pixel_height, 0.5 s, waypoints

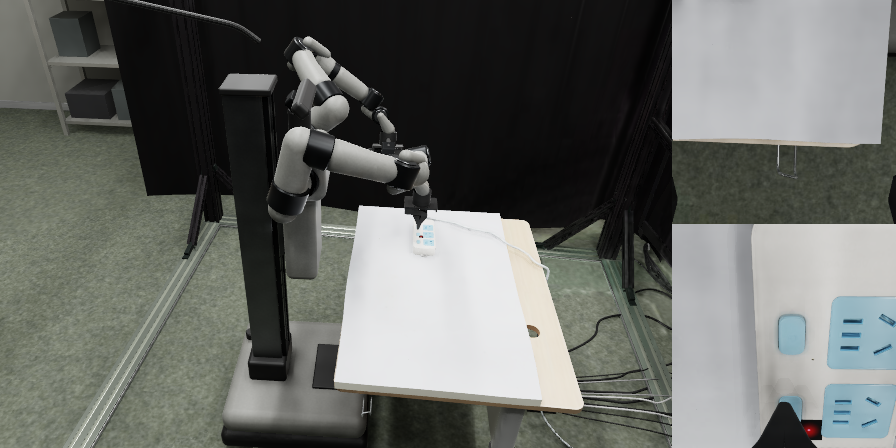R 265 1010 1465, -2 100 1, 99 2 -11, 0. L 172 916 1655, -3 94 -34, -100 0 7, 88. Base. Camera 1066, 0 56 83, 100 0 0

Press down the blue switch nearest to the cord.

R416222054499500499500 L387172151499500500501 B500500500
